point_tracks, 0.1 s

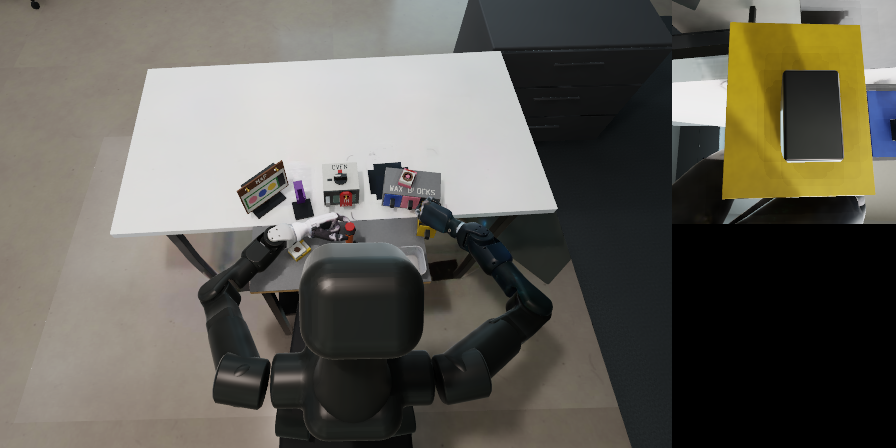R 301 -57 1283, 8 -51 85, -100 -8 5, 43, tips 1 88 169, 0 149 180, -12 94 122, -29 102 125, -46 106 121. L 38 28 1167, 83 49 -26, 56 -74 37, 22, tips -2 107 157, -2 155 162, 11 110 106, 31 106 108, 49 108 108. Camera 1174, -1 -46 -89
0: (434.0, 225.7, 1.180)
1: (439.1, 207.2, 1.281)
2: (419.4, 205.7, 1.284)
3: (0.001, 0.088, 0.169)
4: (0.000, 0.149, 0.180)
5: (-0.012, 0.094, 0.122)
6: (-0.029, 0.102, 0.125)
7: (-0.046, 0.106, 0.121)
10: (315.5, 213.5, 1.197)
11: (352.8, 228.2, 1.174)
12: (345.1, 238.9, 1.159)
13: (-0.002, 0.107, 0.157)
14: (-0.002, 0.155, 0.162)
15: (0.011, 0.110, 0.106)
16: (0.031, 0.106, 0.108)
17: (0.049, 0.108, 0.108)

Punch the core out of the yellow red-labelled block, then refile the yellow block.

0: (434.0, 226.2, 1.181)
1: (432.5, 207.3, 1.283)
2: (426.3, 206.8, 1.284)
10: (315.8, 214.8, 1.203)
11: (350.8, 232.3, 1.176)
12: (347.1, 237.4, 1.169)
14: (-0.002, 0.155, 0.161)
